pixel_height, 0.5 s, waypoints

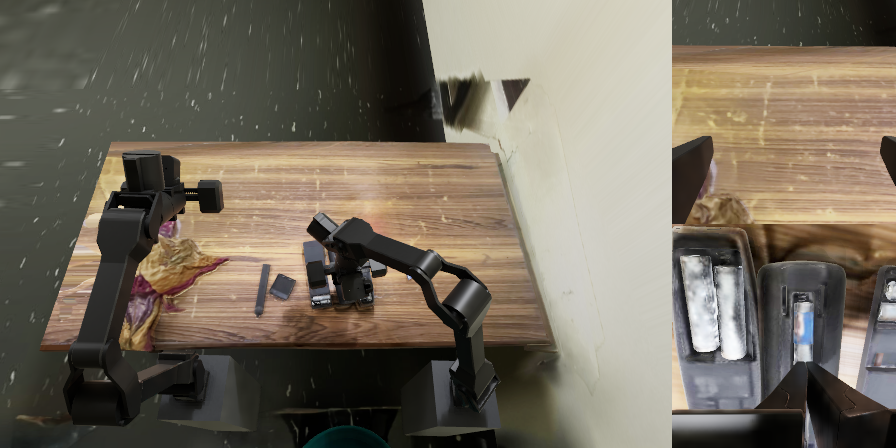R 31 933 380, -3 100 3, -98 -2 -20, 0. L -308 684 483, 1 64 76, 100 -1 0, 86. Camera 972, 1 86 50, 100 -1 0

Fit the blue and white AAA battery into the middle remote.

R346283031497500498500 L187188289500500500500
